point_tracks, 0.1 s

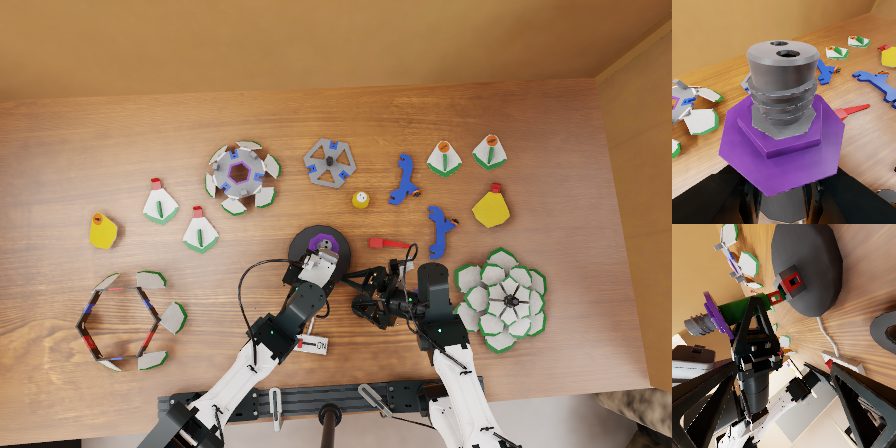R 42 146 980, -88 -15 44, 24 67 70, 96. L -33 63 1010, 30 -70 65, 90 42 5, 30. Camera 1115, 1 -12 -99
0: (409.5, 305.5, 0.926)
1: (349.7, 276.4, 0.939)
2: (361.1, 307.3, 1.020)
10: (301.9, 297.0, 0.933)
11: (331.1, 257.7, 1.011)
12: (310.5, 248.1, 1.009)

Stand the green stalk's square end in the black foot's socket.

0: (409.5, 305.5, 0.926)
1: (349.7, 276.5, 0.939)
2: (361.1, 307.3, 1.020)
10: (302.8, 294.6, 0.931)
11: (324.8, 250.9, 1.006)
12: (316.4, 247.3, 1.005)
